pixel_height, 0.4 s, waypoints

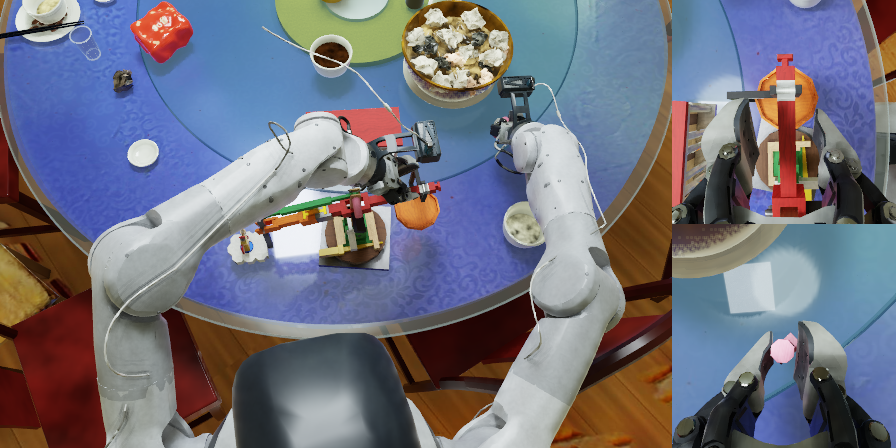R 376 1060 655, -4 70 71, 100 1 5, 16. L 133 895 422, 68 73 10, 15 0 -99, 45. Camera 1139, -1 93 36, 100 1 0

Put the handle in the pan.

R508113123500499500484 L410191255529492496501
